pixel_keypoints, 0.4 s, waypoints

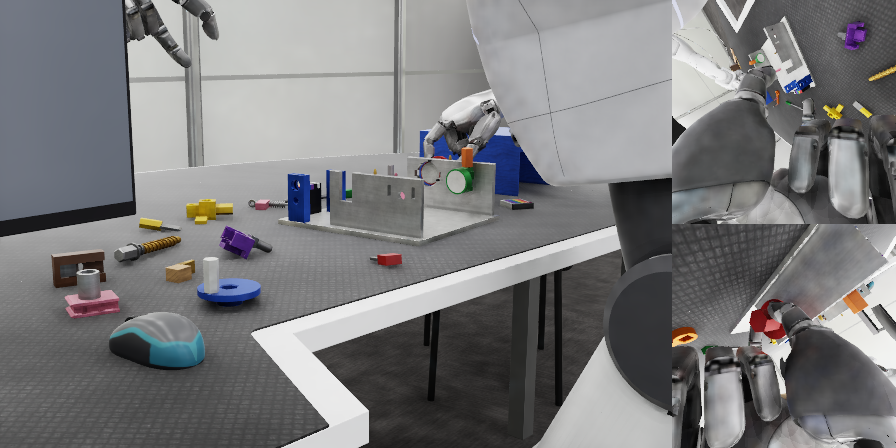R 186 -92 1390, -32 93 -19, 75 13 -65, 22, tips -50 -81 195, -48 -112 195, -28 -79 94, -8 -80 88, 11 -86 81. L -170 -212 984, 66 72 22, -63 37 68, 51, tips -54 69 193, -54 132 194, -26 85 90, -5 87 85, 13 92 75. Camera 251, 0 -98 -20

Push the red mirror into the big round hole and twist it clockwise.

R627325497601419493614421500t500500500i500500500m500500500 L289131500344261502376214498t500501500i500499500
